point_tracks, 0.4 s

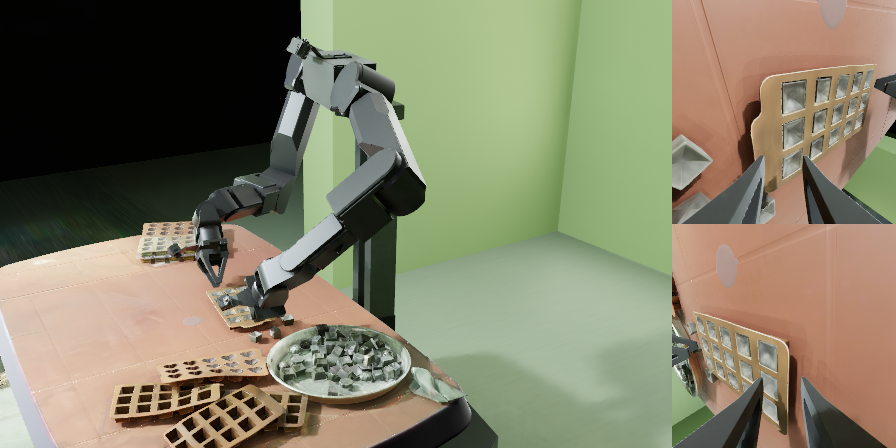R -291 139 1876, 21 93 -31, -31 37 88, 30. L -176 197 1703, -30 52 80, -31 -85 43, 29. Base. Camera 810, 0 -94 -34
0: (208.9, 235.0, 1.913)
1: (218.5, 277.7, 1.854)
2: (214.9, 283.8, 1.897)
10: (269.1, 288.7, 1.607)
11: (253.7, 303.3, 1.713)
12: (259.6, 322.9, 1.693)
base: (0.000, 0.000, 0.000)

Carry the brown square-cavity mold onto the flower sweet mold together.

0: (209.7, 240.7, 1.916)
1: (219.2, 283.5, 1.857)
2: (216.0, 289.3, 1.900)
10: (267.8, 292.9, 1.612)
11: (252.0, 307.6, 1.717)
12: (258.0, 327.1, 1.696)
base: (0.000, 0.000, -0.001)
